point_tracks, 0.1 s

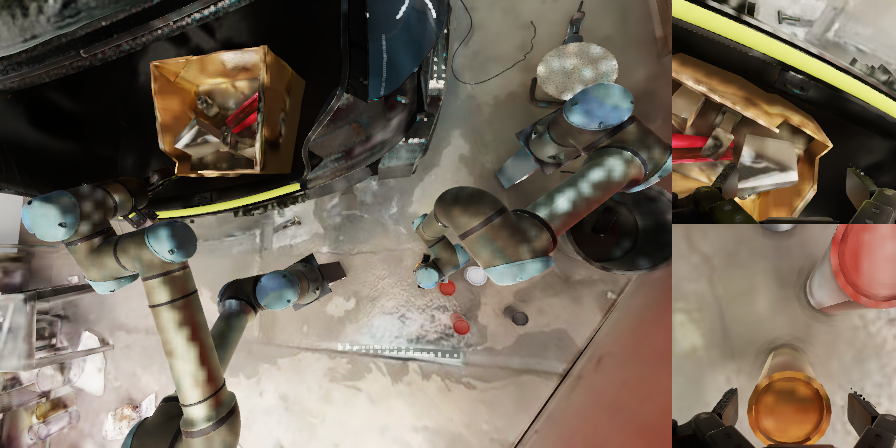R 389 204 1251, 25 8 96, -18 98 -3, 87. L -464 -108 748, -1 -32 95, -84 52 17, 87. Camera 1444, -27 -9 -96
0: (424.5, 272.0, 1.135)
1: (425.2, 257.8, 1.253)
2: (421.2, 281.5, 1.249)
10: (131.1, 193.1, 0.634)
11: (147.4, 194.2, 0.757)
12: (176.9, 172.4, 0.739)

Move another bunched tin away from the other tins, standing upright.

0: (425.0, 272.0, 1.126)
1: (425.6, 257.6, 1.244)
2: (421.5, 281.6, 1.240)
